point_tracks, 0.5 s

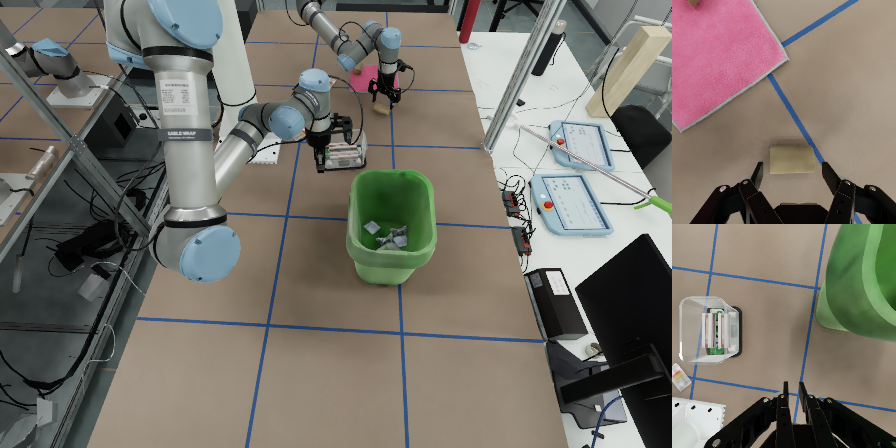R -50 -184 1118, 1 57 82, 9 82 -57, 20. L 211 -537 1561, 1 57 82, 82 47 -33, 87. Camera 1021, -1 -57 -82
0: (318.6, 138.7, 1.019)
1: (320.1, 162.8, 1.130)
2: (320.8, 171.8, 1.107)
10: (385.7, 81.0, 1.462)
11: (393.1, 109.4, 1.543)
12: (372.5, 101.0, 1.579)

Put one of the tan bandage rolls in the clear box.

0: (318.7, 138.6, 1.020)
1: (320.1, 162.8, 1.130)
2: (320.8, 171.8, 1.107)
10: (385.3, 84.7, 1.477)
11: (392.3, 112.4, 1.559)
12: (372.6, 104.4, 1.592)
